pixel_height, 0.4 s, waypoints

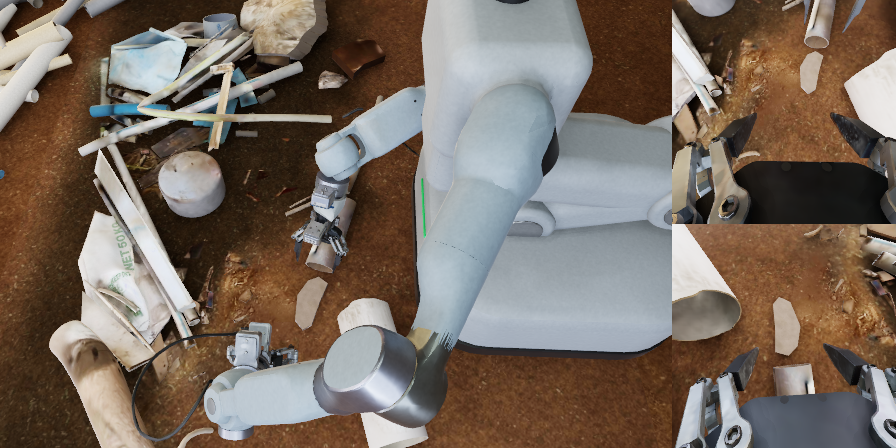R -49 1213 593, -18 85 -49, -94 0 35, 92. L -145 1153 377, 4 82 57, 100 -1 -6, 98. Camera 1304, 0 86 51, 100 0 0

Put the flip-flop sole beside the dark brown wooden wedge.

R309296017499504501501 L268344151500500500501
